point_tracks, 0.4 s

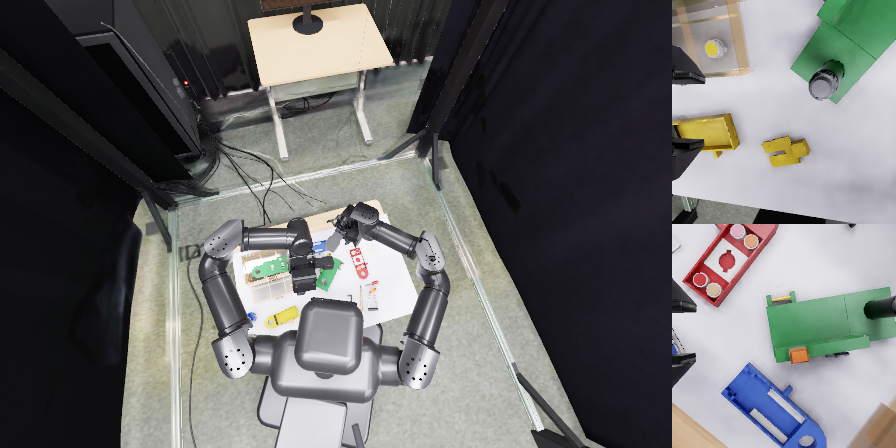R 35 71 1206, -6 44 89, -82 -53 20, 29. L -152 271 1128, -11 70 70, 24 71 -67, 43. Camera 1294, 2 -38 -92
0: (346.3, 228.3, 1.099)
1: (348.2, 242.6, 1.201)
2: (339.2, 236.7, 1.211)
10: (300.3, 271.8, 1.044)
11: (301.1, 294.8, 1.107)
12: (298.9, 281.9, 1.149)

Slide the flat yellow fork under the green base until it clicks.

0: (346.3, 228.3, 1.099)
1: (348.3, 242.6, 1.201)
2: (339.1, 236.7, 1.211)
10: (304.1, 278.3, 1.043)
11: (305.4, 299.3, 1.114)
12: (301.7, 285.9, 1.152)
